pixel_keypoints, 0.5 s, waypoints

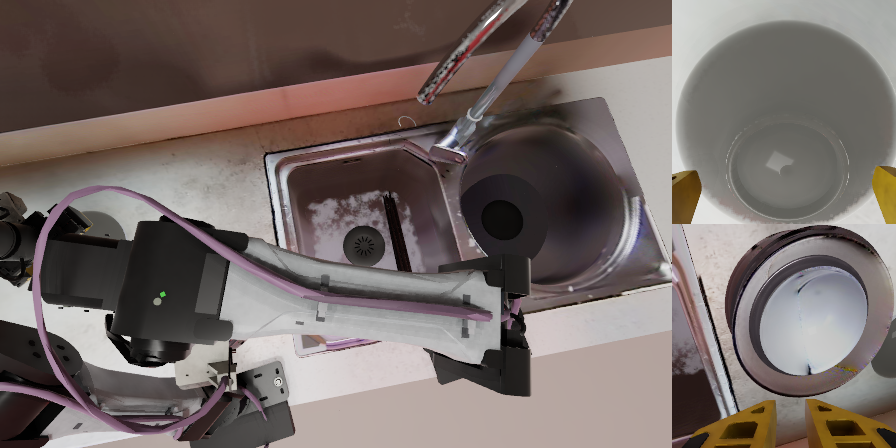R -163 93 449, -25 26 93, -96 6 -27, 15. L -507 40 635, -12 12 99, 68 -71 17, 89. Camera 699, 0 -23 -97

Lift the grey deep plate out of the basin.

R368592503393601502369605507 L181526531255504524211564527
